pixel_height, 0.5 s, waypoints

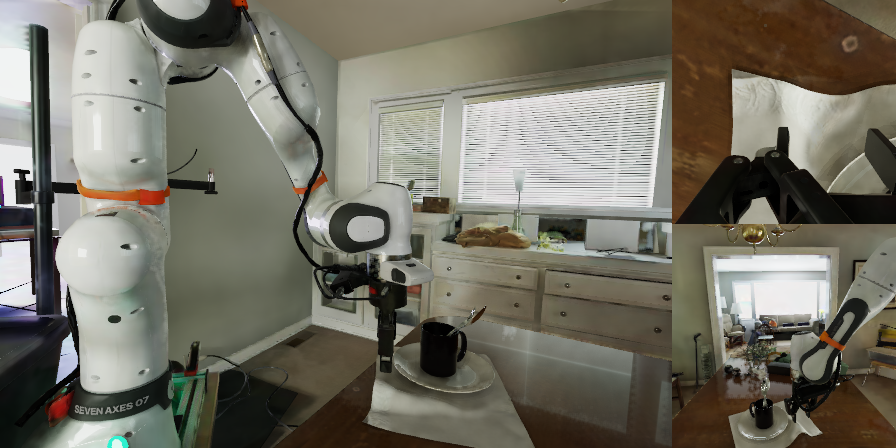R 105 322 627, 1 100 0, 19 0 98, 60. Camera 410, 0 8 100, 100 -2 0

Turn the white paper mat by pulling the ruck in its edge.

R387391022500500501499
